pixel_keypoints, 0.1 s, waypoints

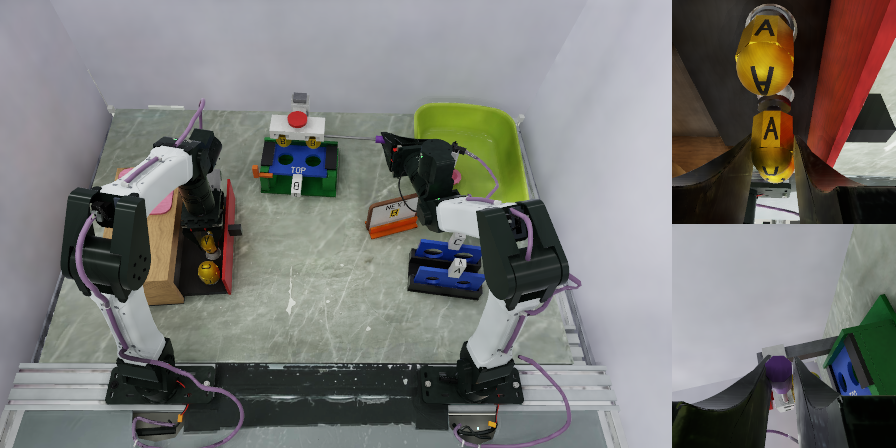R 117 -191 1009, -21 -72 66, -5 69 73, 16. L -278 40 979, -4 53 85, 100 -4 8, 30. Camera 946, 4 -51 -86

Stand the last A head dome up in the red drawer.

R568424500553365502551381498 L362483501378526500369528502
